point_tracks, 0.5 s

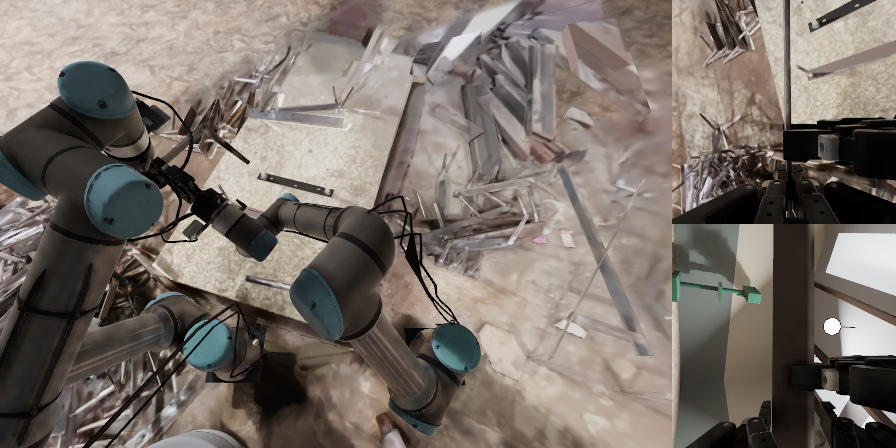R -412 -132 690, -77 -62 -15, 37 -24 -90, 50. L -431 -109 667, -37 23 90, 77 62 16, 7. Camera 1077, -2 -49 -87
0: (202.5, 200.4, 0.708)
1: (162.1, 173.4, 0.721)
2: (157.0, 161.3, 0.659)
10: (131.6, 151.8, 0.559)
11: (149.9, 179.5, 0.669)
12: (139.7, 171.8, 0.665)

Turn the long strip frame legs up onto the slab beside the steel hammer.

0: (211.4, 195.2, 0.715)
1: (169.9, 168.6, 0.717)
2: (168.0, 164.4, 0.699)
10: (137.7, 144.8, 0.574)
11: (158.3, 175.7, 0.684)
12: (150.8, 170.7, 0.682)
